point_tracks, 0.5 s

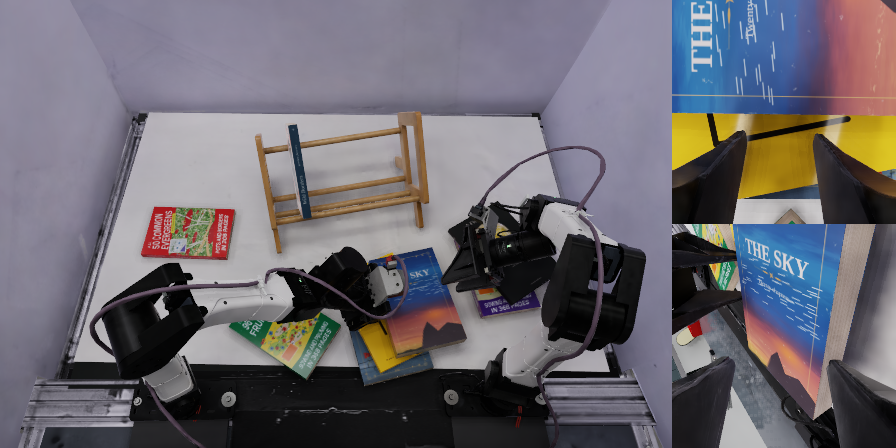R 241 116 925, -82 28 51, 58 29 76, 69. L 77 172 940, 73 19 66, 23 83 -50, 48. Camera 953, 0 -51 -86
0: (514.5, 267.3, 0.864)
1: (446.1, 276.4, 0.891)
2: (462.6, 285.1, 0.959)
10: (330.6, 302.5, 0.860)
11: (377.8, 322.7, 0.923)
12: (368.8, 292.1, 0.957)

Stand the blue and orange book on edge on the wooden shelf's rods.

0: (500.3, 278.9, 0.910)
1: (435.5, 287.1, 0.937)
2: (452.4, 294.7, 1.006)
10: (333.7, 303.3, 0.868)
11: (379.9, 323.6, 0.931)
12: (370.8, 293.0, 0.966)
